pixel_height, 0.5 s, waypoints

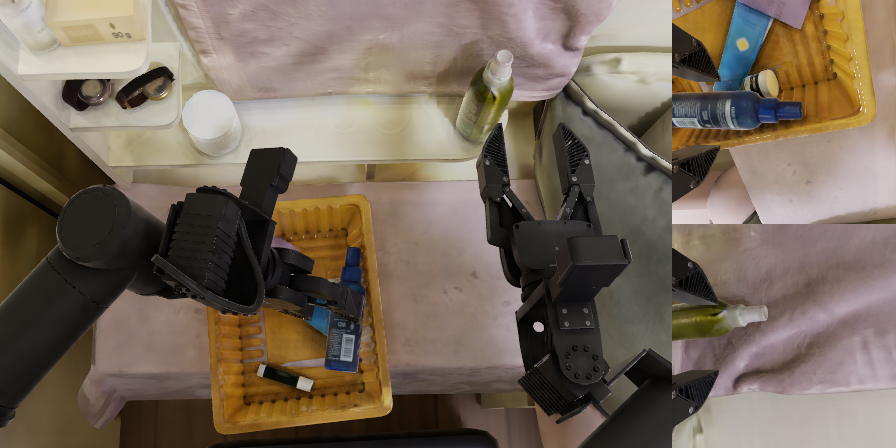R 188 707 279, -3 16 99, 100 7 2, 60. L -21 862 121, 46 88 -13, 87 -48 -13, 61. Camera 950, -2 97 25, 100 2 0

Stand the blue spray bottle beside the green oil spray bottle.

R534134242500500500501 L346319052500501501497
